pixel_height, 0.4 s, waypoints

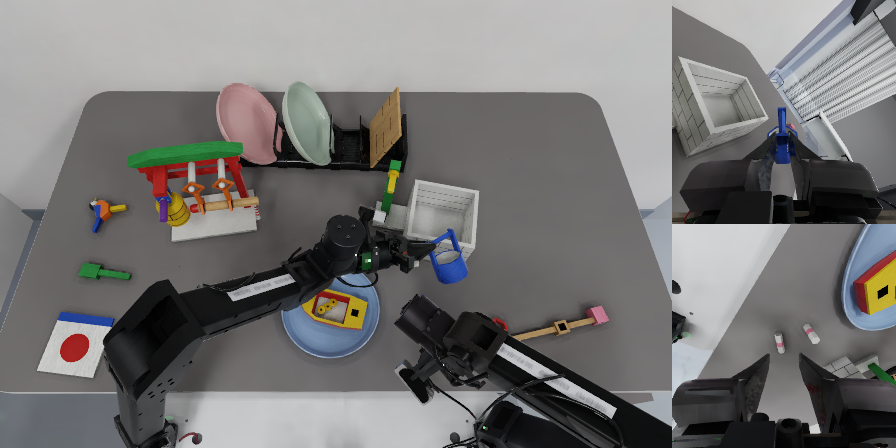R 192 793 162, 11 96 24, -64 -11 76, 39. L 169 705 311, 94 22 25, 33 -76 -56, 14. Camera 880, 1 89 45, 100 -1 0

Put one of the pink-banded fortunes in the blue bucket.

R437346069492485489501 L427246176500500500486
